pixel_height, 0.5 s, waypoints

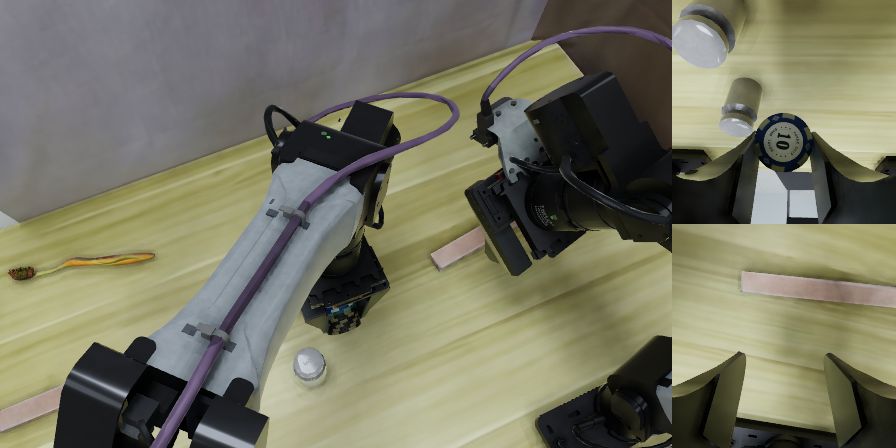R 202 581 267, -28 88 39, 81 -1 59, 64. L 4 612 184, -5 100 -2, 93 5 38, 40. Camera 702, 0 90 43, 100 0 0

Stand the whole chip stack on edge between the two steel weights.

R514233122500500500499 L334291104502494496480
